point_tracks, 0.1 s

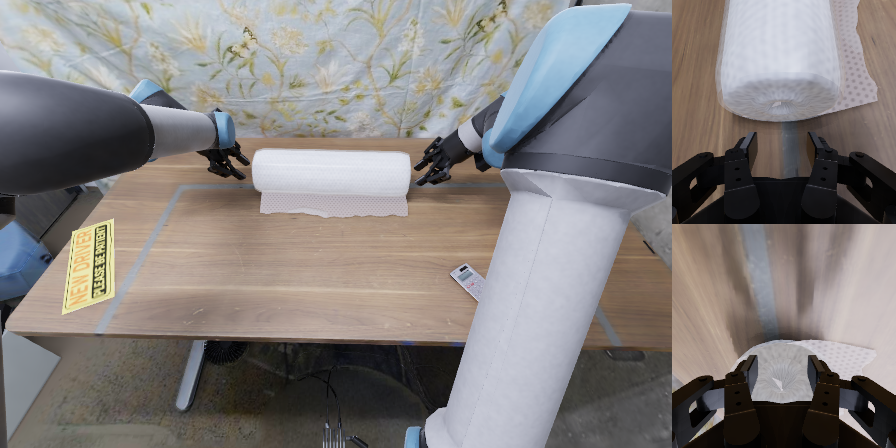R 235 -140 874, -54 40 74, -7 85 -52, 45. L -271 -161 904, 58 46 67, -7 85 -52, 45. Camera 627, -2 -67 -74
0: (456.1, 148.4, 0.785)
1: (419.9, 164.6, 0.891)
2: (421.5, 182.7, 0.857)
10: (205.9, 141.5, 0.824)
11: (239.2, 176.7, 0.887)
12: (244.4, 159.5, 0.921)

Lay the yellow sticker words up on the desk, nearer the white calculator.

0: (476.2, 152.5, 0.733)
1: (440.5, 167.3, 0.854)
2: (439.2, 193.5, 0.801)
10: (169.5, 141.6, 0.773)
11: (200.5, 187.2, 0.832)
12: (211.9, 158.5, 0.889)
